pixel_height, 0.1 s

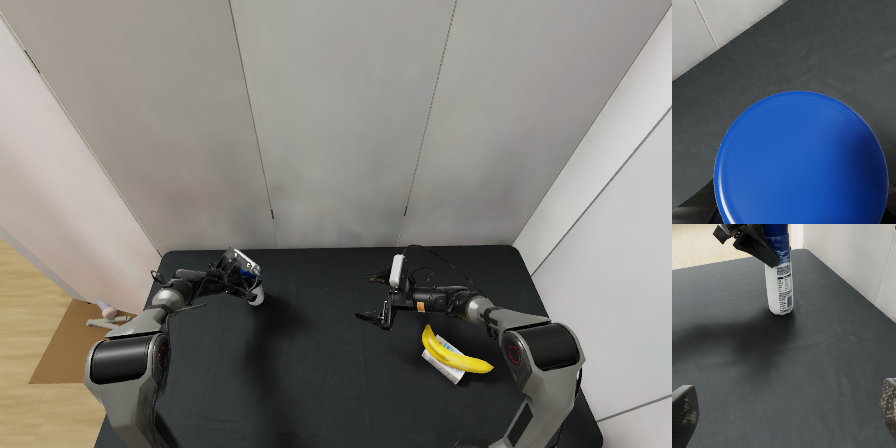R 80 790 425, -90 36 25, 27 1 96, 99. L -231 827 501, 43 72 54, 78 0 -63, 47. Camera 948, 1 76 64, 100 -1 0

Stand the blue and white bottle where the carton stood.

R365297154499501499501 L251279119499499499454
